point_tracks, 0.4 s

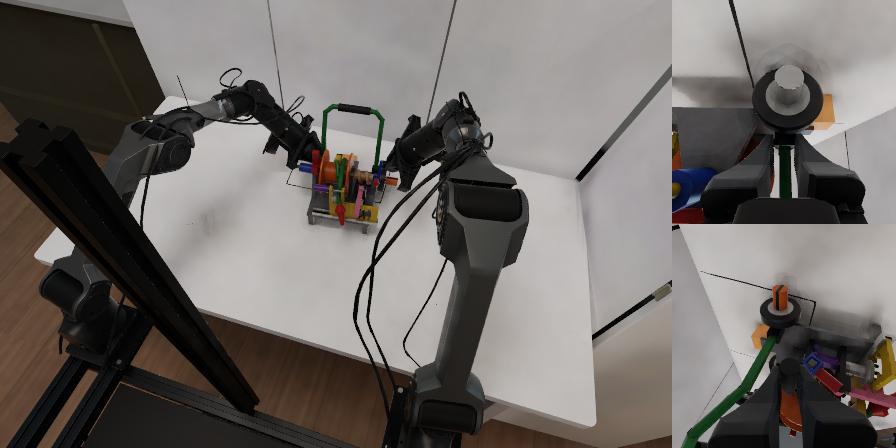R 124 -131 896, -38 19 91, -19 94 -27, 15. L -34 -157 995, 70 52 49, 20 -80 56, 18. Camera 799, 0 -57 -82
0: (423.8, 144.3, 0.787)
1: (393.6, 157.1, 0.900)
2: (391.2, 171.6, 0.891)
10: (284.3, 128.1, 0.936)
11: (323.6, 153.8, 1.006)
12: (320.1, 164.9, 0.984)

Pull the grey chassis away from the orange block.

0: (423.9, 144.5, 0.787)
1: (394.5, 152.7, 0.903)
2: (390.5, 176.5, 0.887)
10: (284.7, 128.8, 0.936)
11: (323.2, 157.2, 1.000)
12: (321.4, 163.0, 0.989)
